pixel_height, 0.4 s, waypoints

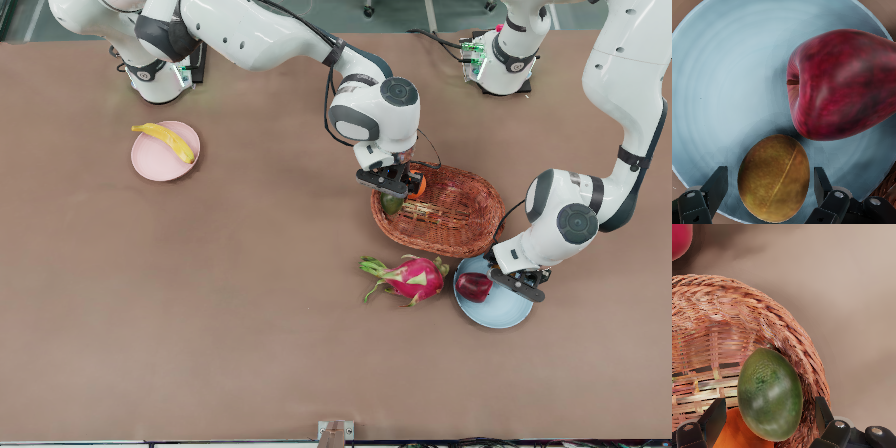R 121 960 451, 6 99 -10, -91 9 41, 73. L 403 1015 250, 1 100 1, -88 1 48, 71. Camera 1045, -2 94 35, 100 2 0

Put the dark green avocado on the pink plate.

R397200048499497504499 L524257153500500501499
